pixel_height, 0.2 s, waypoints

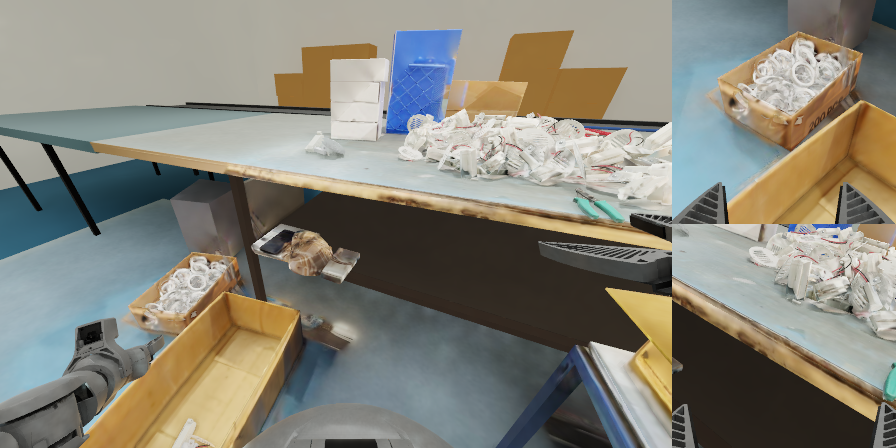R 357 185 289, -1 36 93, 95 -28 12, 119. L -472 553 367, -37 62 69, 88 0 47, 74. Base. Camera 991, 0 50 87, 100 0 0

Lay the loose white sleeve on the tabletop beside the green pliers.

R593235807500500500499 L141347438500500500501 B510498506
